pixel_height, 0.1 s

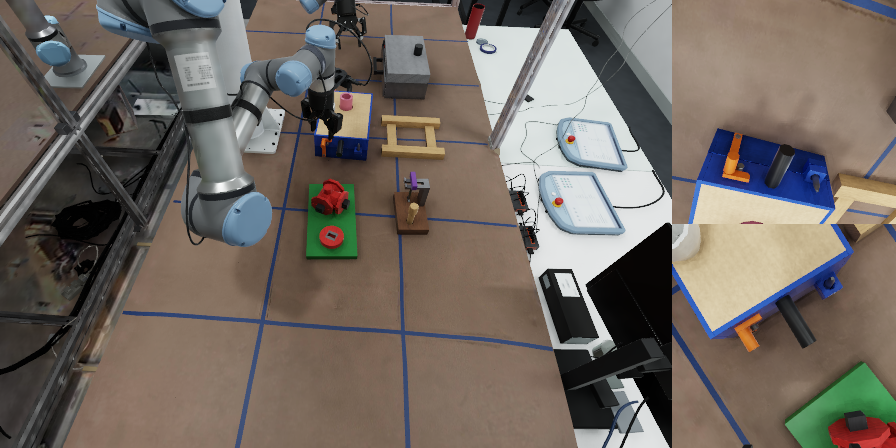R -35 764 897, 0 100 1, 80 0 -60, 66. L 63 764 1412, 13 83 -54, 98 -1 22, 80. Camera 986, 1 82 58, 100 -1 0

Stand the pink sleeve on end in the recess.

done
